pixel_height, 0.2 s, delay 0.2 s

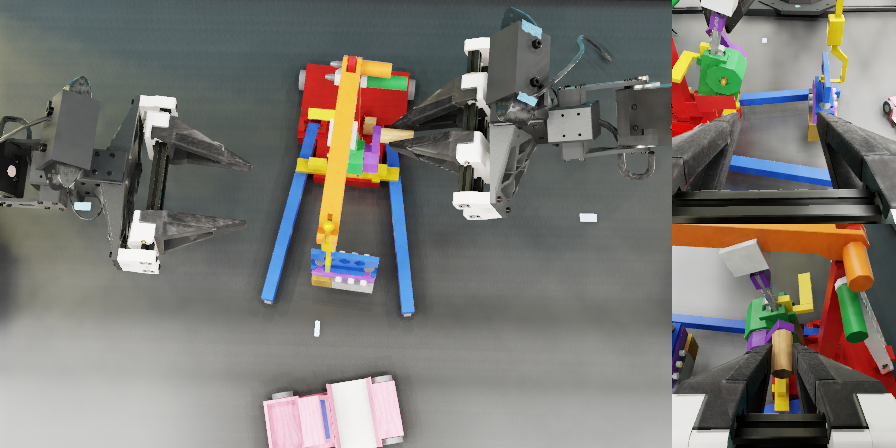R 52 648 267, -90 43 10, 11 0 99, 13. L -98 653 214, 99 16 -6, -6 -2 -100, 50. Camera 780, -1 96 27, 100 1 0

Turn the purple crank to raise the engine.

R401151134500499501495 L236194128500500500501
